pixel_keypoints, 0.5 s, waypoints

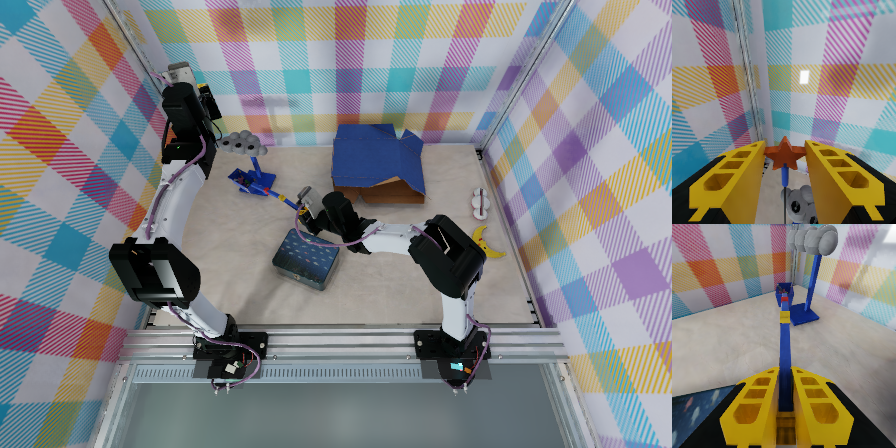R -104 -39 862, -75 -27 60, 57 -72 39, 11. L -358 -327 698, -38 -78 50, 92 -34 18, 39. Camera 850, -2 -51 -86

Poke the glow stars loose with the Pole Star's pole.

R512510453477497454481490450 L357365480350326483343332495
